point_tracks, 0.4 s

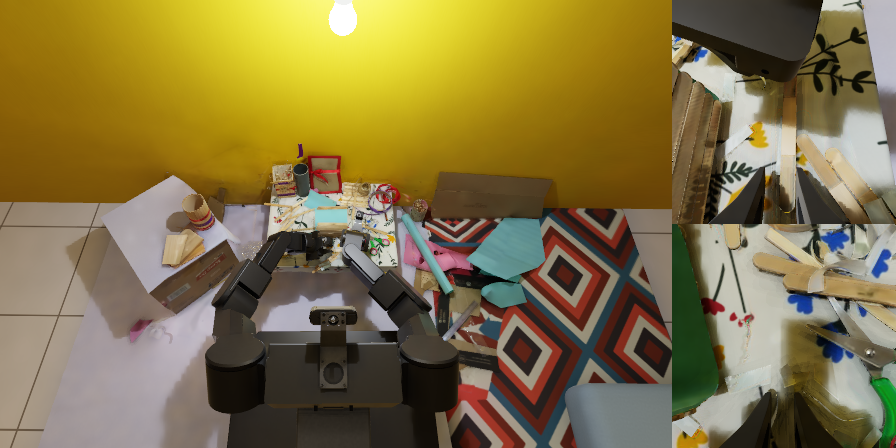R 75 65 1457, 9 7 99, 98 19 -10, 13. L -22 92 1438, 74 16 65, 2 97 -26, 18. Camera 1321, 1 -49 -87
0: (354.6, 240.3, 1.338)
1: (351.5, 240.2, 1.459)
2: (360.1, 241.9, 1.456)
10: (304.7, 244.8, 1.360)
11: (330.3, 253.8, 1.433)
12: (330.2, 243.7, 1.443)

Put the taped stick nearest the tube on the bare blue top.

0: (355.4, 237.2, 1.314)
1: (351.5, 237.6, 1.435)
2: (360.5, 238.9, 1.432)
10: (302.9, 240.2, 1.325)
11: (329.3, 249.4, 1.399)
12: (328.8, 239.0, 1.410)
